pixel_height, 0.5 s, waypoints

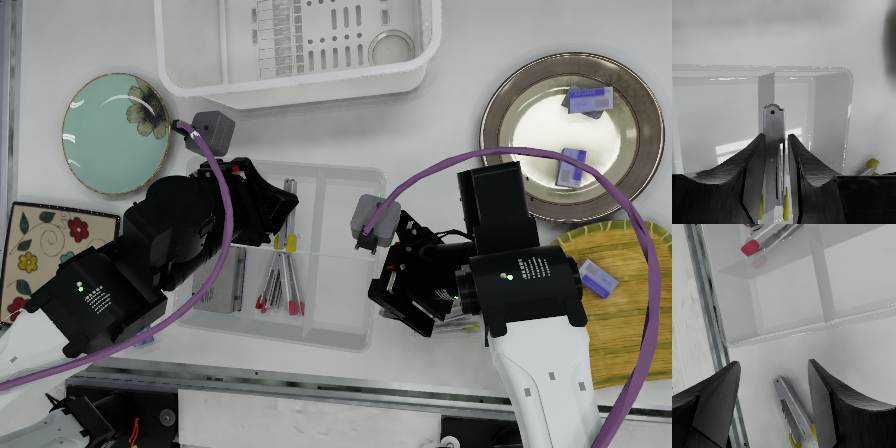R -54 590 -68, -80 59 -9, 25 47 85, 53. L -191 586 44, 38 74 56, 91 -40 -8, 17. Camera 707, -20 98 2, 98 20 0

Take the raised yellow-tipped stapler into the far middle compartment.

R442326070548435451505 L275195099501500548484
